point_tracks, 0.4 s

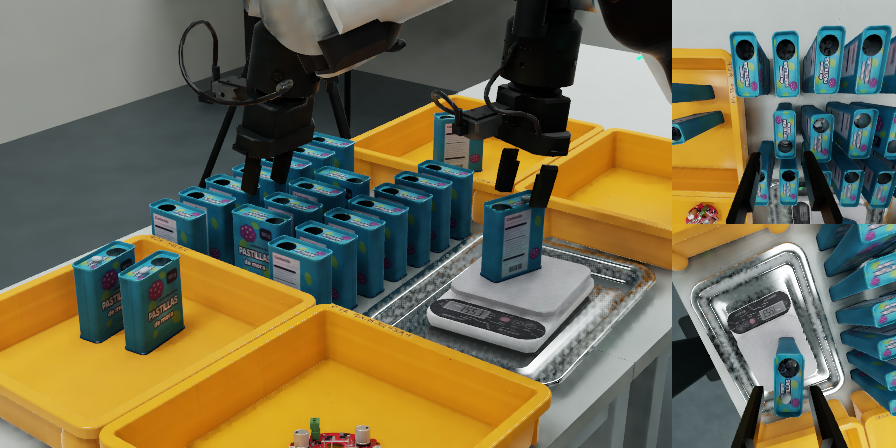R 229 -42 1366, -23 94 25, -55 -34 77, 49. L -90 -58 1410, -30 76 58, 59 -33 74, 40. Camera 668, 0 -91 -41
0: (549.8, 95.0, 1.336)
1: (541.5, 198.6, 1.340)
2: (503.6, 181.0, 1.392)
10: (291.8, 100.5, 1.340)
11: (280.1, 171.2, 1.432)
12: (249.7, 185.3, 1.388)

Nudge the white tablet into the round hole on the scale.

0: (546.5, 77.4, 1.321)
1: (542.4, 182.5, 1.329)
2: (503.9, 165.2, 1.382)
10: (291.8, 100.5, 1.340)
11: (279.9, 171.3, 1.432)
12: (249.8, 185.3, 1.388)
